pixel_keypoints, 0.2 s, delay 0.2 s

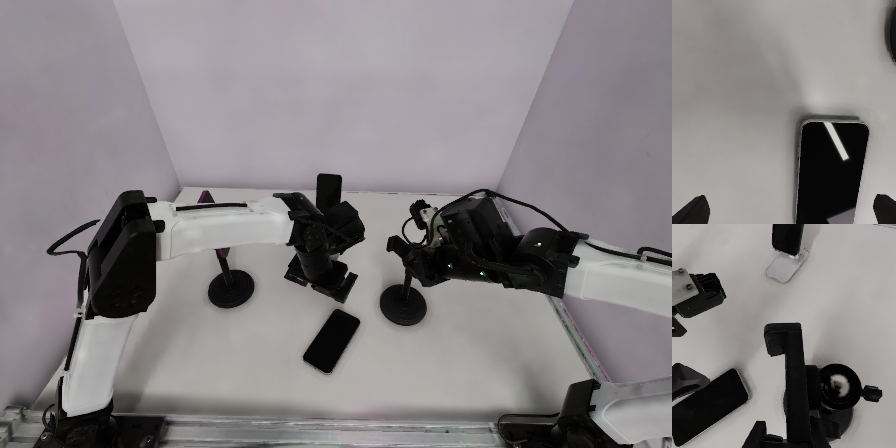R 150 71 631, -42 8 90, 88 -20 43, 24. L -26 142 704, 11 61 78, 88 30 -36, 93. Camera 672, 2 -75 -66

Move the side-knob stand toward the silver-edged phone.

R622561506572558514581554497 L480554500514613498465582502
